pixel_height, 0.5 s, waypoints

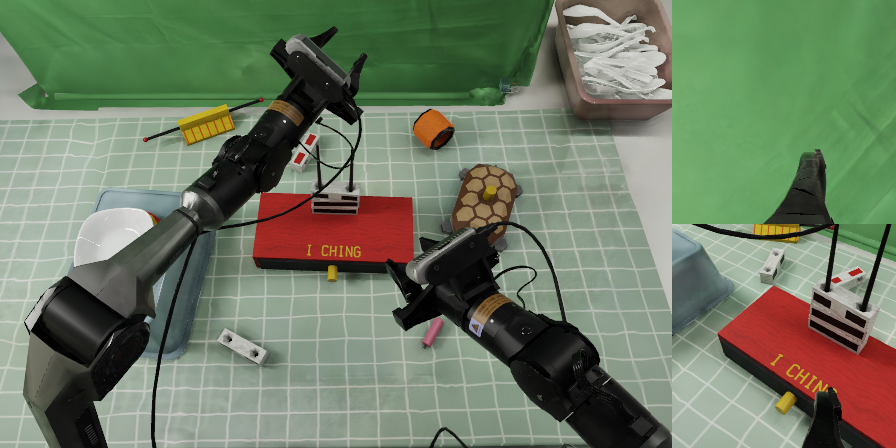R 85 589 247, -50 51 70, 81 0 58, 51. L 4 512 533, 53 -3 85, 75 48 -45, 48. Camera 848, -1 89 45, 100 2 0

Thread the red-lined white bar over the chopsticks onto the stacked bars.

R411259260500500500501 L335066241465494509503
